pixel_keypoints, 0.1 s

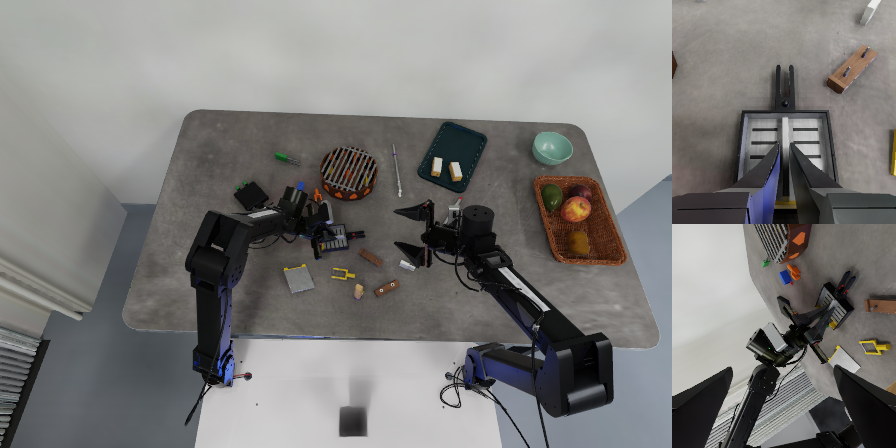R 150 11 900, -82 -23 53, 9 85 51, 87. L -9 38 1082, 67 25 70, 16 87 -47, 7. Camera 979, 2 -49 -87

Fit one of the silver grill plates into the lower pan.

R610526500562476498562536502 L466504500498529497496510502
